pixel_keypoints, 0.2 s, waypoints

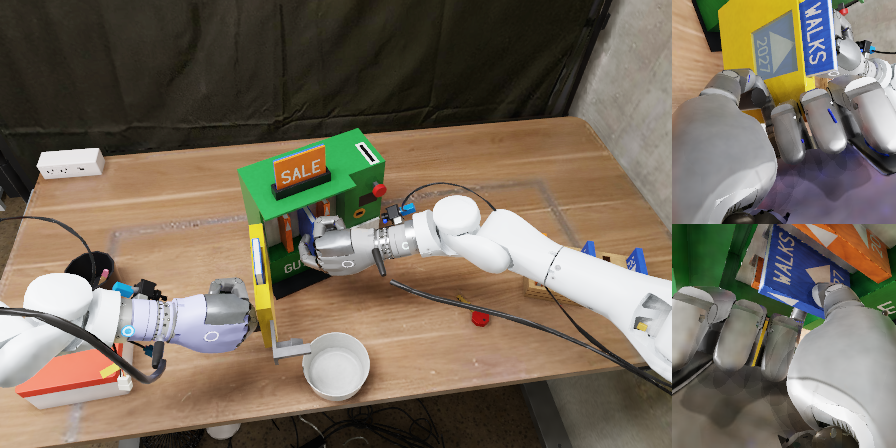R -44 22 948, -53 -47 71, 85 -32 42, 8, tips -57 -152 226, -56 -169 228, -30 -142 132, -9 -145 129, 10 -152 121. L -159 127 819, 12 -37 92, 99 10 -9, 0, tips -47 170 207, -49 176 211, -24 157 120, -4 160 116, 15 165 107. Camera 876, 0 -64 -77

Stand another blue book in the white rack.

R509560507465516503484505510t500501500i500501500r500500500 L376684502407622503395620503t500499500i500500500r500500500l500500500
